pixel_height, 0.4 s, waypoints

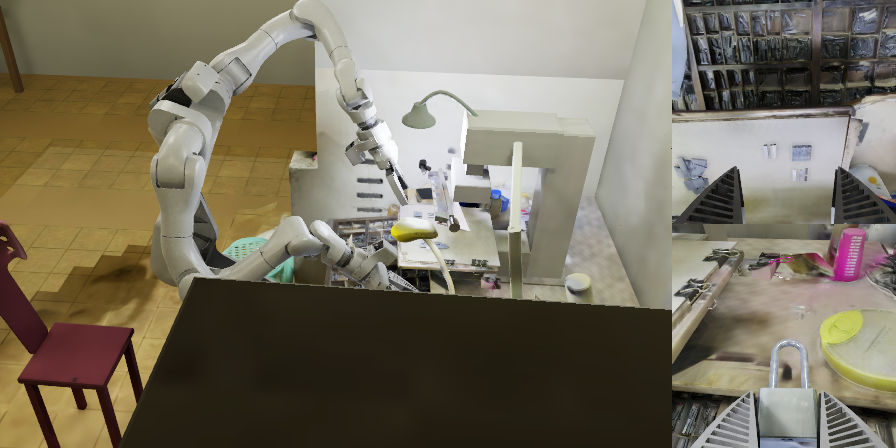R 213 1156 1329, 78 62 3, 4 1 -100, 53. L 197 1013 1639, 45 89 -4, 11 -1 99, 78. Camera 1217, 0 56 83, 100 0 0

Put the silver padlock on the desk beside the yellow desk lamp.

R437302060499497500459 L404193204500500500502
